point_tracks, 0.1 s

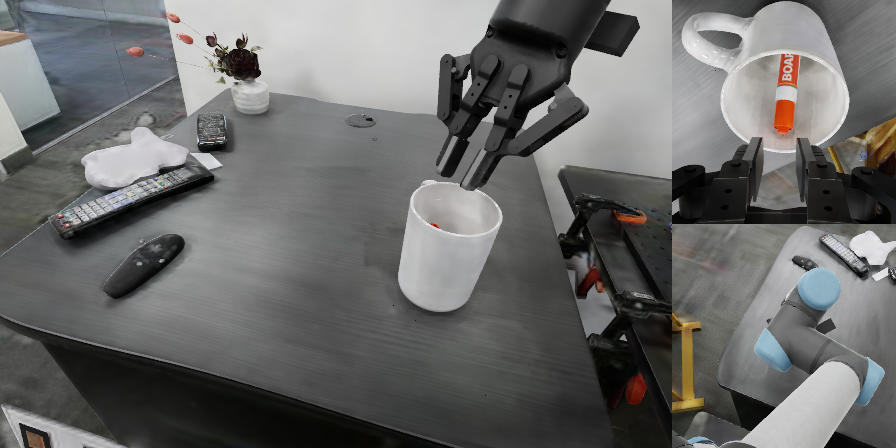R 118 -55 354, -37 85 37, 62 52 -58, 21. Camera 347, 4 -77 -63
0: (538.7, 26.8, 0.310)
1: (447.3, 154.0, 0.366)
2: (483.9, 173.3, 0.343)

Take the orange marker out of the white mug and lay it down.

0: (539.0, 33.0, 0.312)
1: (448.5, 159.5, 0.367)
2: (485.0, 178.7, 0.343)
